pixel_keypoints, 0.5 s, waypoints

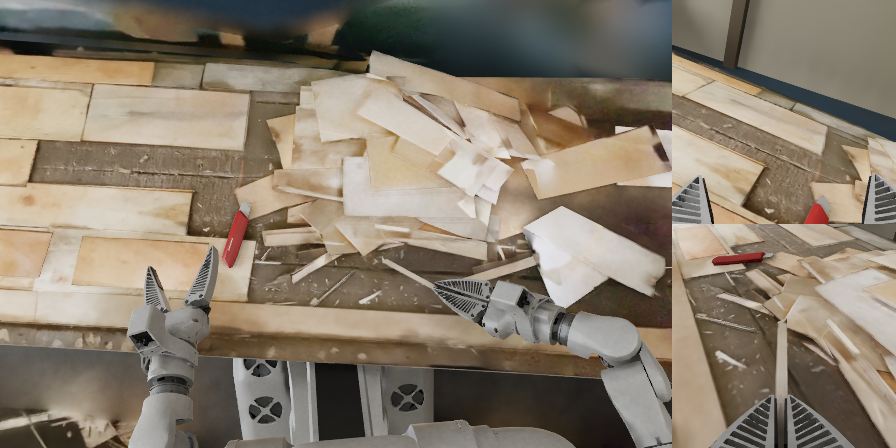R 211 131 1091, -72 -18 67, 48 -83 28, 6. L -283 70 999, -10 -75 66, 93 -30 -20, 119. Camera 1151, 1 -31 -95

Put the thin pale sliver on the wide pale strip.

R570535509525509514532499512
